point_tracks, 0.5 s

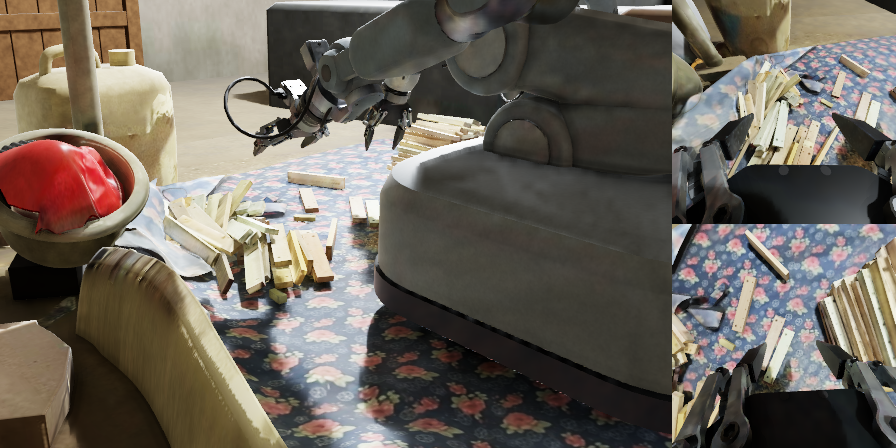R 105 -181 1582, -21 79 57, 89 -8 45, 72. L -109 -137 1263, -46 34 82, 81 -20 54, 101. Camera 515, 0 -94 -34
0: (393.9, 101.1, 1.514)
1: (363.4, 147.7, 1.561)
2: (397.2, 146.4, 1.603)
10: (305.1, 121.2, 1.165)
11: (305.2, 146.2, 1.296)
12: (249.4, 155.6, 1.230)

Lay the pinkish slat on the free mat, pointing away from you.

0: (358.1, 127.5, 1.587)
1: (344.2, 174.9, 1.639)
2: (369.5, 174.7, 1.642)
